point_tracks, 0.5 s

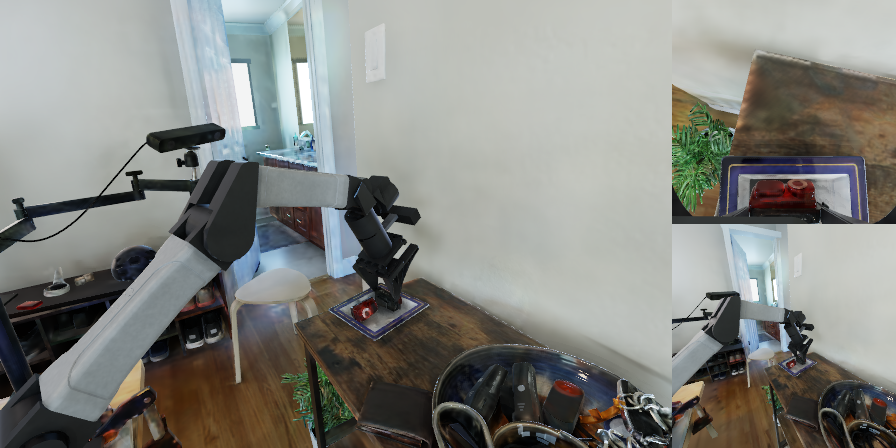R 103 144 703, 47 72 51, 62 15 -77, 60. Camera 410, -8 -95 -31
0: (359.8, 253.6, 0.641)
1: (370.8, 285.4, 0.734)
2: (397.9, 297.0, 0.672)

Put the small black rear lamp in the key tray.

0: (359.9, 253.7, 0.642)
1: (368.9, 284.4, 0.740)
2: (400.7, 298.0, 0.667)
